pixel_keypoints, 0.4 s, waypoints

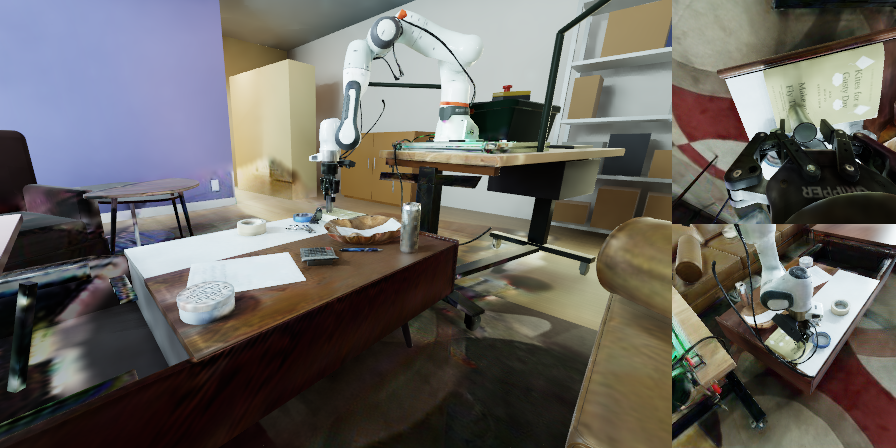R -29 -111 1345, 0 97 25, 49 22 -85, 59. Camera 330, 0 -97 -26

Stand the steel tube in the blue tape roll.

R494424500493464483495465520
